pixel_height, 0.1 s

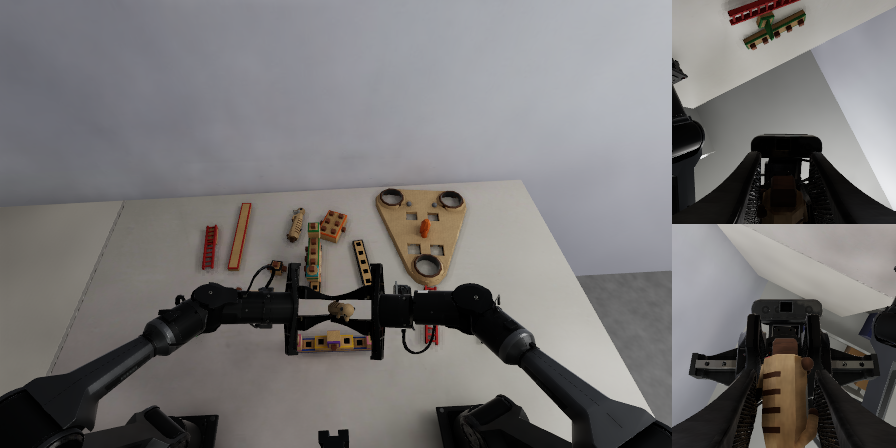R -9 601 271, -95 28 17, -3 45 -89, 32. L -33 627 287, 90 40 18, 2 -45 89, 27. Camera 887, -2 79 62, 100 3 0

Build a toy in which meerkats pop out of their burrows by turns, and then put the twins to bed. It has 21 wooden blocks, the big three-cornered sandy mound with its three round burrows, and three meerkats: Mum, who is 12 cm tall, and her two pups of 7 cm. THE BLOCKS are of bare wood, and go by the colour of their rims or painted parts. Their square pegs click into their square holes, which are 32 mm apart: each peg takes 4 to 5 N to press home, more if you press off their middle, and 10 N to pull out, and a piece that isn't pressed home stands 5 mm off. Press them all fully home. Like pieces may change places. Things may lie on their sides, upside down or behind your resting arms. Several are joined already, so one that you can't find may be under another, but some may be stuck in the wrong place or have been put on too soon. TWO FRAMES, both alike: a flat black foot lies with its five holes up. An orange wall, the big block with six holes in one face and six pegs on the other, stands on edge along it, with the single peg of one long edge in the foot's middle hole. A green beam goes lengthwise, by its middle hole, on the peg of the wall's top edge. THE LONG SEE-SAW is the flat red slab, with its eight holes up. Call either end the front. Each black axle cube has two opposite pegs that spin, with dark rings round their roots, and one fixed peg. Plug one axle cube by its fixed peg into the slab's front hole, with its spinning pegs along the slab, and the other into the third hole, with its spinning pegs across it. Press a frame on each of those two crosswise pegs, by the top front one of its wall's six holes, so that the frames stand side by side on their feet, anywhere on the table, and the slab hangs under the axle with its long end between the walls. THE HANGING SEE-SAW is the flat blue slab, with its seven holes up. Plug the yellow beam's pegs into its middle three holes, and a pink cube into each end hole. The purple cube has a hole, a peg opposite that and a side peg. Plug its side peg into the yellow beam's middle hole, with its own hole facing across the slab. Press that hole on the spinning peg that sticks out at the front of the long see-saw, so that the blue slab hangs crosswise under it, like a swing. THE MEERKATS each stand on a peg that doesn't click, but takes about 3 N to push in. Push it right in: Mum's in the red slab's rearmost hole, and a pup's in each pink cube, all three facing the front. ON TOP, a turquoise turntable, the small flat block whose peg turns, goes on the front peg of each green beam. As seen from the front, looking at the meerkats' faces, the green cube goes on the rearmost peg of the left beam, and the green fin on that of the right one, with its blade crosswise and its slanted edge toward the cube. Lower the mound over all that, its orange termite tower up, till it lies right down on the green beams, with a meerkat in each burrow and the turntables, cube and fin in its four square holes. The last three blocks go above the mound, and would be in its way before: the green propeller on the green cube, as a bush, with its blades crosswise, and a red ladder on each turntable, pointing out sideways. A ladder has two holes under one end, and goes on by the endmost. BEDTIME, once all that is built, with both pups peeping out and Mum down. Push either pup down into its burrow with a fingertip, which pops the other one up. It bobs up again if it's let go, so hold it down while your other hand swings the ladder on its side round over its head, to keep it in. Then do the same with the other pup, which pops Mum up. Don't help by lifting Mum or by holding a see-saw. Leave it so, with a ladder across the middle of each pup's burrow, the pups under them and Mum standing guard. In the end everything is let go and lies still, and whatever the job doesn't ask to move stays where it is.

R340309286501500500468 L323308263500500500499
